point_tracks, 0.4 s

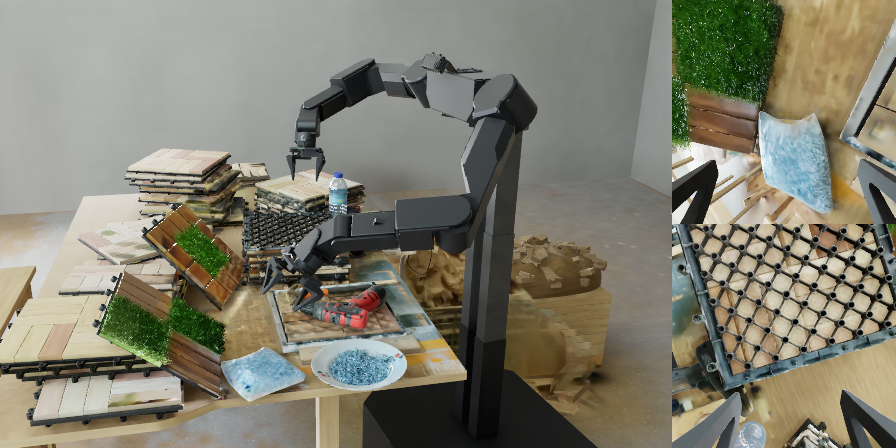R -99 -149 2245, -6 100 -8, -99 -4 13, 72. L -131 177 1680, -61 79 10, 69 47 56, 99. Camera 878, 0 -94 -34
0: (307.2, 139.9, 2.254)
1: (319.2, 177.6, 2.239)
2: (290.8, 176.6, 2.251)
10: (311.4, 258.9, 1.668)
11: (298.7, 308.3, 1.713)
12: (262.1, 287.9, 1.647)

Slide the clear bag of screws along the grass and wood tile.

0: (307.2, 139.9, 2.254)
1: (319.3, 177.7, 2.239)
2: (290.7, 176.6, 2.251)
10: (316.5, 278.5, 1.648)
11: (299.3, 329.8, 1.678)
12: (265.6, 305.1, 1.610)
